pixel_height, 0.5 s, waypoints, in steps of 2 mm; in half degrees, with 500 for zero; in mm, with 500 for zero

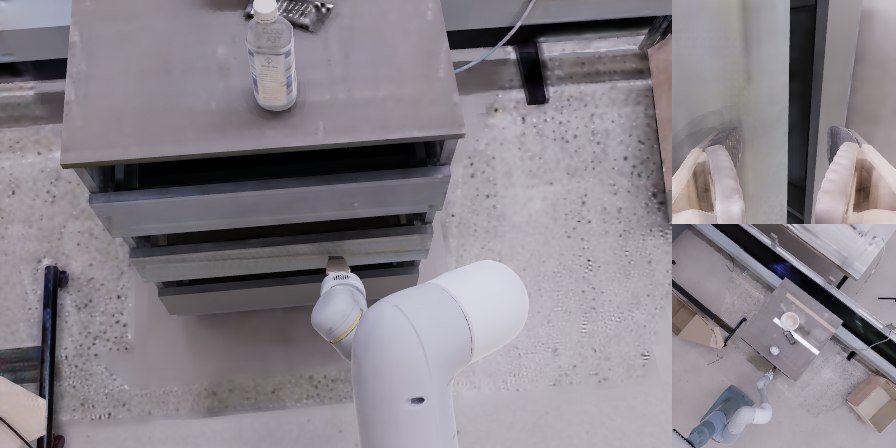R 3 1322 480, -5 79 61, 8 62 -78, 62. Camera 1708, 0 91 41, 100 0 0

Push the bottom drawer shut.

R336296131500500500499
